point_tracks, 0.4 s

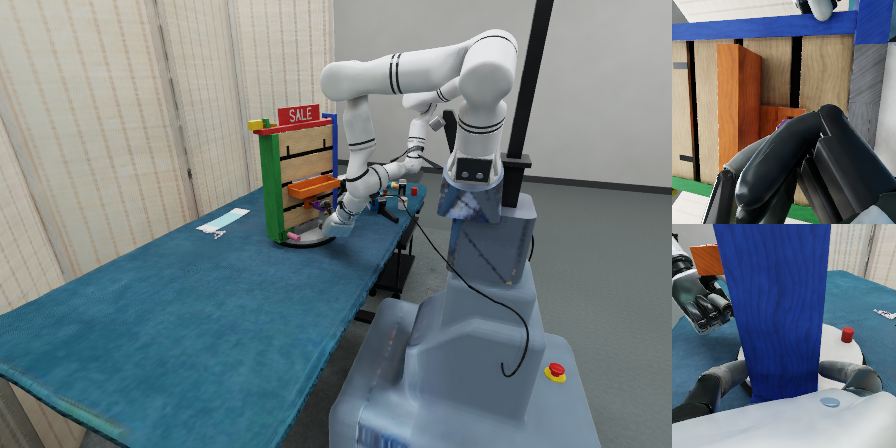R -20 -85 1191, -50 56 -65, -84 -16 51, 60, tips -4 84 135, -14 135 153, -15 87 76, -34 79 72, -51 80 66. L -43 -50 1046, -54 -55 63, -16 81 57, 11, tips 0 96 116, 21 112 147, 21 87 84, 37 78 73, 54 80 67. Camera 486, -1 -92 -40
0: (347.0, 182.3, 1.270)
1: (340.1, 200.8, 1.171)
2: (320.5, 197.8, 1.212)
3: (-0.004, 0.084, 0.135)
4: (-0.014, 0.135, 0.153)
5: (-0.015, 0.087, 0.076)
6: (-0.034, 0.079, 0.072)
7: (-0.051, 0.080, 0.066)
10: (344.0, 229.9, 0.970)
11: (321.0, 211.8, 1.055)
12: (322.4, 203.1, 1.037)
13: (0.000, 0.096, 0.116)
14: (0.021, 0.112, 0.147)
15: (0.021, 0.087, 0.084)
16: (0.037, 0.078, 0.073)
17: (0.054, 0.080, 0.067)

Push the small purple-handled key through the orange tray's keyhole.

0: (346.8, 182.5, 1.268)
1: (339.7, 200.9, 1.169)
2: (321.1, 198.3, 1.207)
4: (-0.014, 0.134, 0.153)
10: (340.8, 228.4, 0.978)
11: (318.5, 209.0, 1.059)
12: (319.3, 203.5, 1.048)
13: (0.000, 0.095, 0.117)
16: (0.037, 0.078, 0.072)
